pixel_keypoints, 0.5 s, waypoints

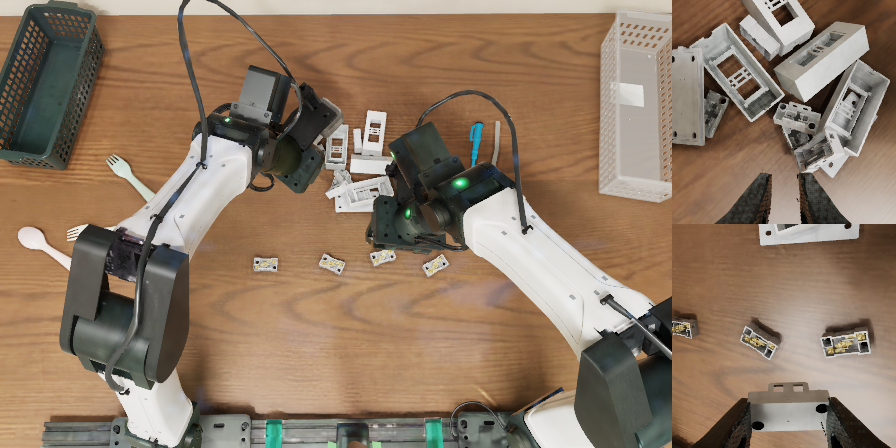R 68 19 827, -39 23 89, 92 12 37, 36. L -33 -94 878, 45 2 89, 71 59 -37, 15. Camera 899, 1 -33 -94

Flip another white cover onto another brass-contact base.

R563482544535531554567519536 L465350542487392552472381543
